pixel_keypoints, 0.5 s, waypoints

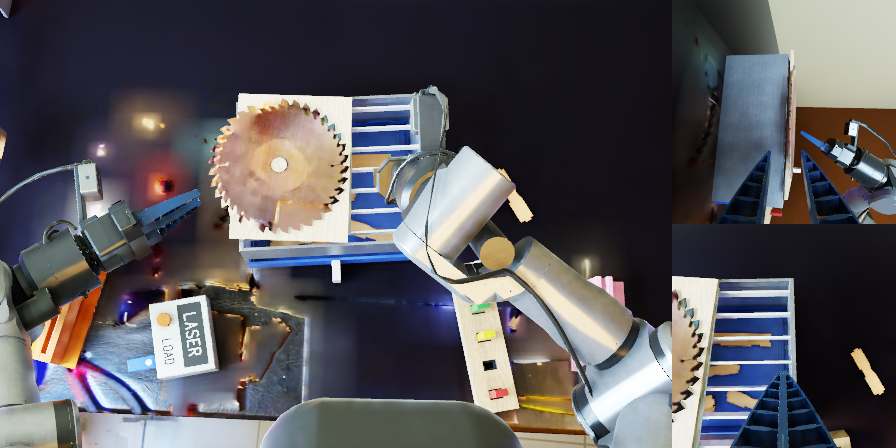R 109 -71 1057, -3 -24 97, 100 -6 1, 0. L -196 -30 1075, 83 -50 24, 9 -31 -95, 29. Camera 1142, 0 -25 -97

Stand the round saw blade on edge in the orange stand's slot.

R594447500 L310505505387431507388449502
